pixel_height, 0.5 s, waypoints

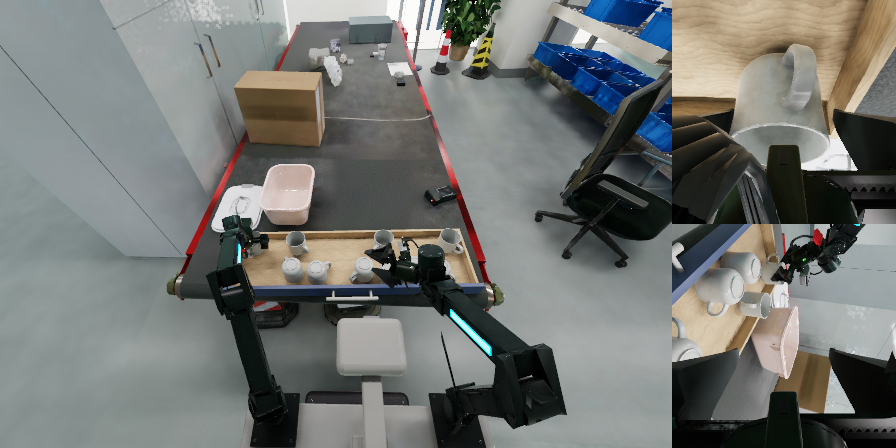R 90 700 426, -82 30 48, -29 -95 9, 88. L -374 889 640, -2 84 54, -100 0 -5, 85. Camera 959, -2 77 64, 100 3 0

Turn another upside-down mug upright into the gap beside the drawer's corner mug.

R372262259499500500499 L258245127485493498501
